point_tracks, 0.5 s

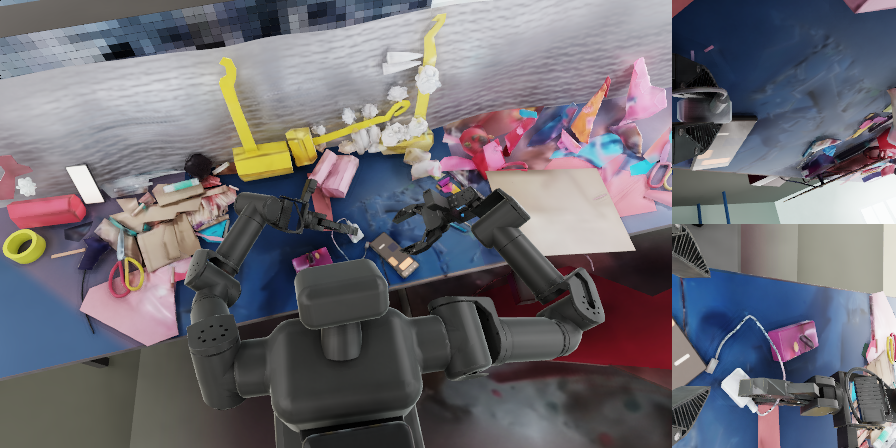R 175 35 1183, -74 41 53, -15 -87 47, 93. L 54 23 1308, 90 23 37, 37 1 -93, 22. Camera 1206, -2 -47 -88
0: (431.3, 218.7, 1.119)
1: (400.1, 253.4, 1.156)
2: (391.7, 219.3, 1.209)
10: (318.8, 222.4, 1.264)
11: (355.5, 231.2, 1.289)
12: (350.2, 230.9, 1.327)

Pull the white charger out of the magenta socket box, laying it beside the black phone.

0: (431.2, 218.6, 1.119)
1: (400.1, 253.7, 1.155)
2: (391.4, 218.9, 1.209)
10: (318.5, 223.5, 1.267)
11: (356.1, 232.1, 1.285)
12: (348.8, 231.8, 1.337)
